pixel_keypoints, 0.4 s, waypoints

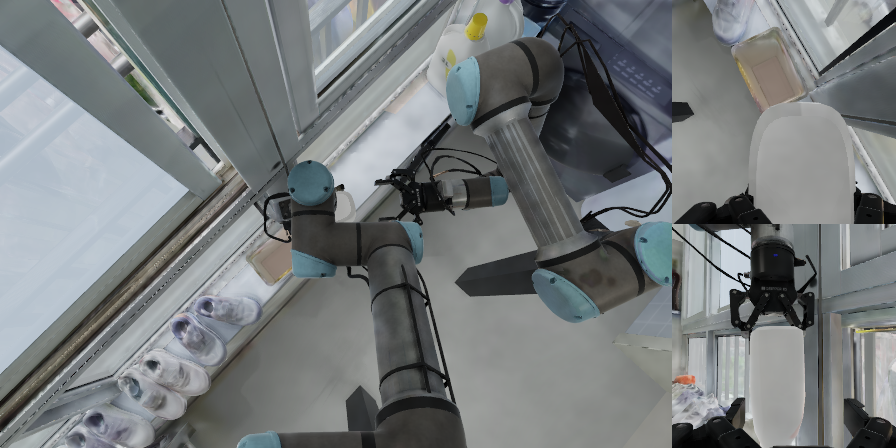R 98 -55 1076, -99 9 -6, -10 -98 17, 88. L -30 -25 1026, 4 14 99, -29 -95 14, 71. Camera 1364, 0 -17 -98

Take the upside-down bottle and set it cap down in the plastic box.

R596465540549492549549435548 L448502481446499479460525488
